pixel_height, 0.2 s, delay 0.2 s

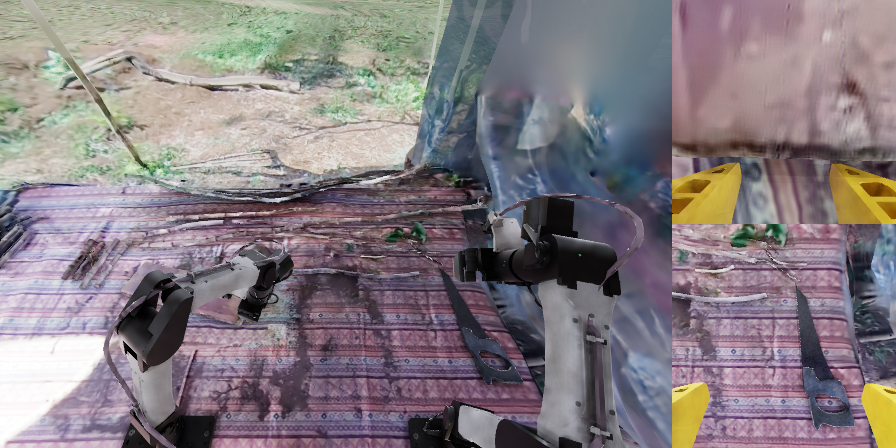R 319 530 321, 0 87 49, 100 0 0, 94. L -248 819 363, -34 94 6, 24 2 97, 52. Camera 838, 0 77 64, 100 0 0

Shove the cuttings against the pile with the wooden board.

R485267308500500500501 L251304020500499500501
